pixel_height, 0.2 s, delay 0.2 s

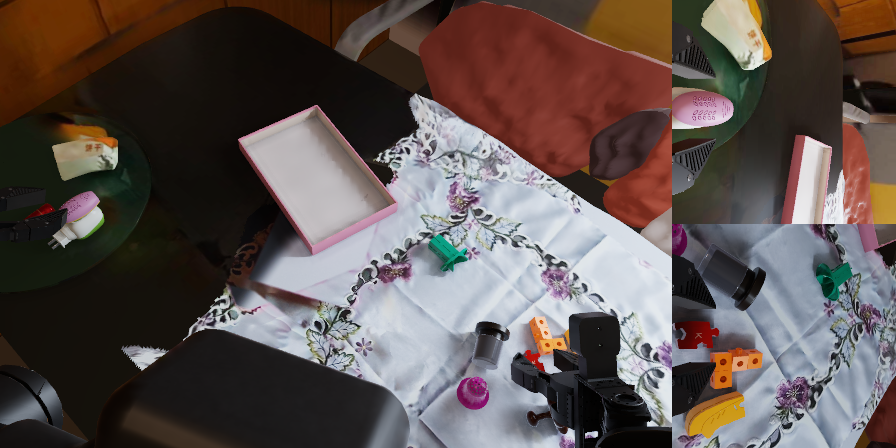R 312 837 300, -6 78 62, 100 -1 10, 52. L -473 766 540, 55 53 65, 76 0 -64, 58. Camera 876, 0 83 55, 100 0 0

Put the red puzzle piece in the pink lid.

R536361028500500500499 L040200136500501500502
